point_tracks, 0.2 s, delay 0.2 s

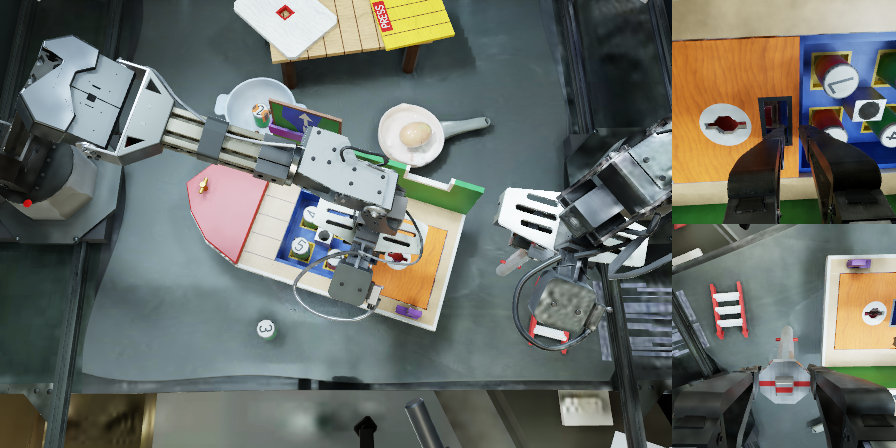R 246 29 629, 0 31 95, -94 -31 10, 38. L 47 25 785, -2 30 95, -96 -28 6, 7. Camera 825, 1 -30 -95
0: (581.9, 215.6, 0.515)
1: (560.1, 255.0, 0.626)
2: (513.8, 240.0, 0.632)
10: (374.4, 215.1, 0.670)
11: (358.4, 237.5, 0.786)
12: (375.5, 242.5, 0.784)

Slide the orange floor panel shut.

0: (582.0, 215.4, 0.515)
1: (555.6, 253.4, 0.627)
2: (518.2, 241.3, 0.631)
10: (377.5, 214.5, 0.668)
11: (353.1, 233.5, 0.783)
12: (379.6, 241.7, 0.783)
